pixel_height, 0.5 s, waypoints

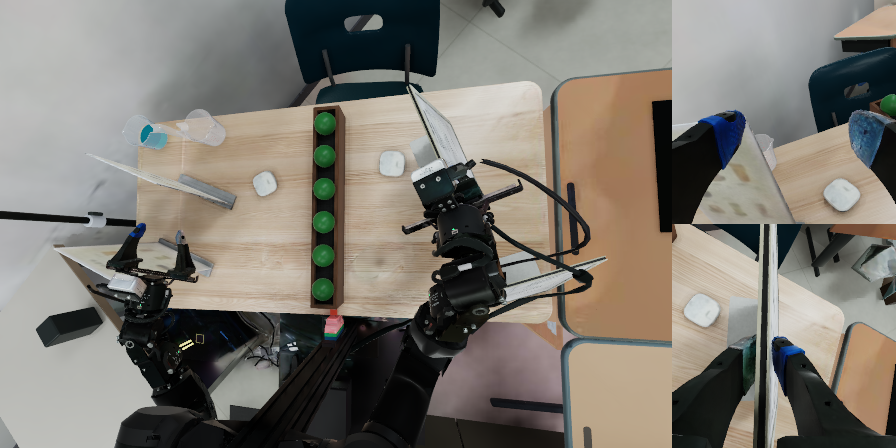R 64 512 107, -5 62 78, 88 -35 33, 6. L -456 504 20, 19 0 98, 94 28 -18, 66. Camera 850, -22 97 5, 97 22 0

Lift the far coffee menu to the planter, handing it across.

R355201432507433493494 L177268359515559520501
